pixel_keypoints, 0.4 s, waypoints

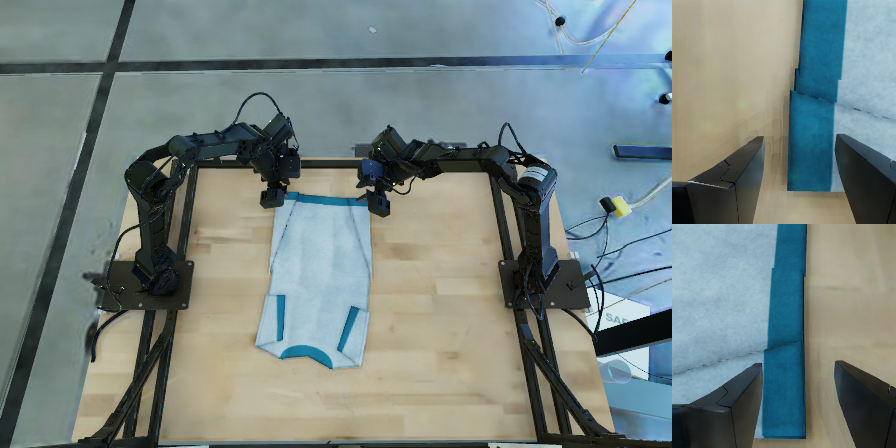R 70 -86 1145, -63 32 71, 4 -90 44, 38. L -142 -99 1157, 31 43 85, -3 90 -44, 37. Camera 1049, 1 -41 -91

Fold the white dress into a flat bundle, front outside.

R555434518525470518525447515 L432418514450467511452437514
